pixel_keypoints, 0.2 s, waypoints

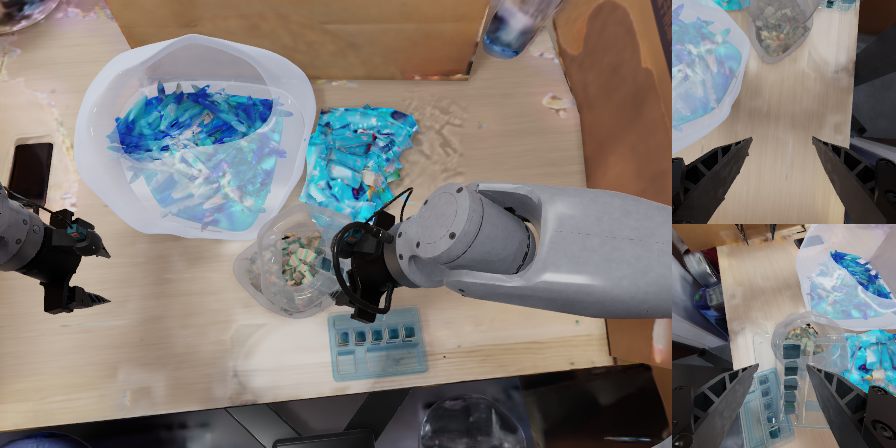R 3 70 665, -52 22 83, 23 -90 38, 54. L -348 81 715, 23 37 90, 19 89 -41, 70. Camera 848, 0 -41 -91

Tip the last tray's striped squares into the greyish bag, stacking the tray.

R555563499500621503510551501 L204544500267627499267538501
